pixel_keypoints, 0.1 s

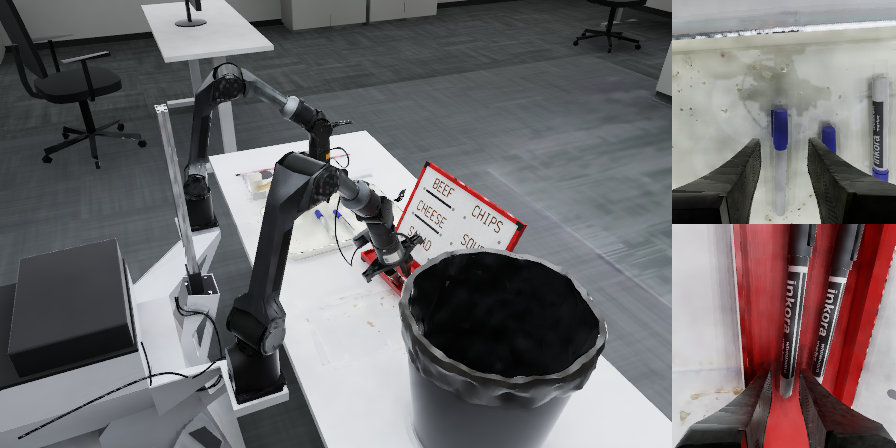R 153 125 1276, 35 70 62, 80 -57 20, 22. L -46 -70 1517, -1 84 55, 93 -19 31, 35. Camera 840, -1 -83 -55

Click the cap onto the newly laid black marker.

R548524492558582493569569492 L483405500494460501474465499
